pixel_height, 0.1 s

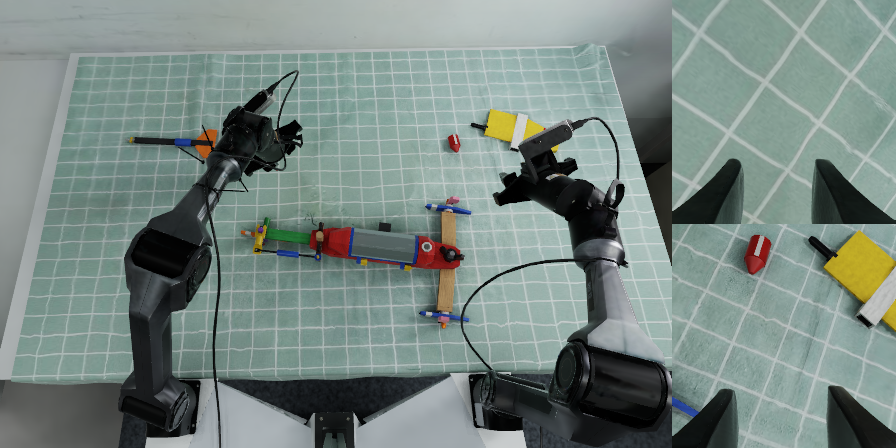R 338 753 390, -8 77 63, 90 -22 39, 37. L -117 850 483, 13 94 31, 75 -30 59, 28. Camera 928, 0 93 36, 100 0 0

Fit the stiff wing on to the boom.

R518165167506515505500 L263147083504485493499
